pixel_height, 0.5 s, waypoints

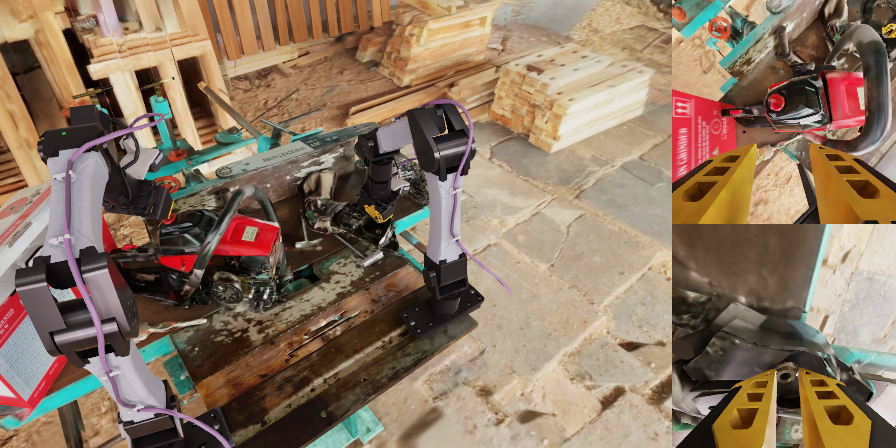R 116 796 943, 3 100 4, 72 0 -70, 16. L -355 542 663, 10 86 50, 98 -1 -19, 47. Camera 837, 0 66 75, 100 0 0

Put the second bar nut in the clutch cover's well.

R378219036500499500484 L150209295500500500499
